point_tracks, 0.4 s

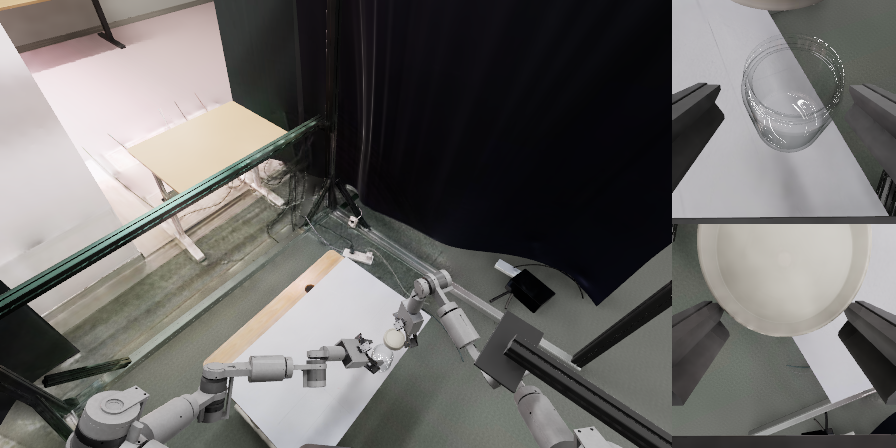R 253 428 1376, -4 67 74, -35 -71 62, 67. L 151 490 1370, 62 26 74, 43 68 -59, 73. Camera 1459, 3 -67 -74
0: (408.2, 321.5, 1.287)
1: (407.6, 346.5, 1.350)
2: (397.2, 326.0, 1.403)
10: (357.7, 353.2, 1.281)
11: (381.9, 363.9, 1.343)
12: (369.9, 342.2, 1.398)

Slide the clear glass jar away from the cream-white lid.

0: (410.0, 321.5, 1.288)
1: (406.5, 342.3, 1.361)
2: (401.7, 330.0, 1.394)
10: (363.7, 339.4, 1.292)
11: (383.5, 348.2, 1.366)
12: (375.8, 334.7, 1.401)
